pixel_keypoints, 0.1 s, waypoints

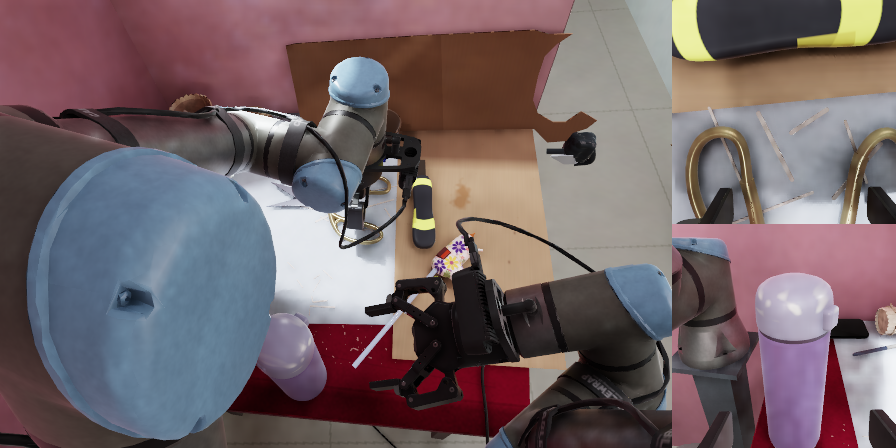R 41 155 589, -90 24 37, -3 -87 49, 88. L 47 -33 865, 7 48 87, -16 87 -47, 87. Camera 753, -7 -48 -87

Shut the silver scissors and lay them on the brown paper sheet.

R628663499535749501530626498 L524420507521513507529442504
